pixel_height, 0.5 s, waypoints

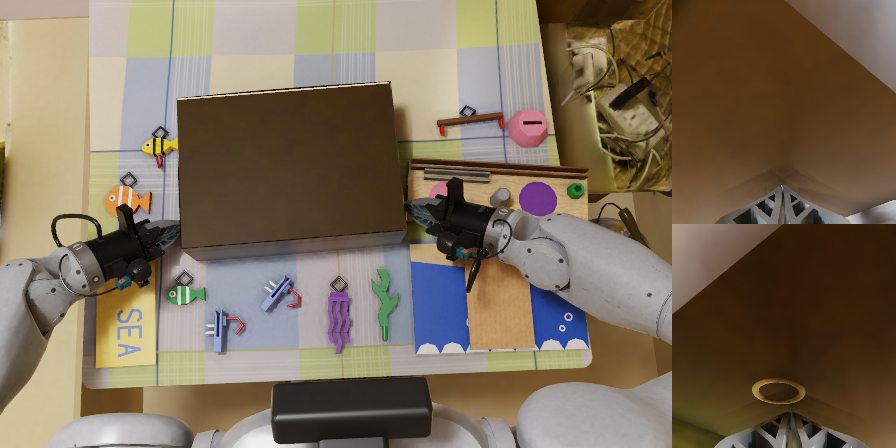R 115 1062 266, -80 46 40, -8 -73 68, 0. L -251 1066 238, 73 45 52, 4 73 -68, 0. Camera 1116, 0 98 22, 100 0 0

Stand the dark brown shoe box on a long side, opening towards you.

R405206053500500500500 L182223050500500500500
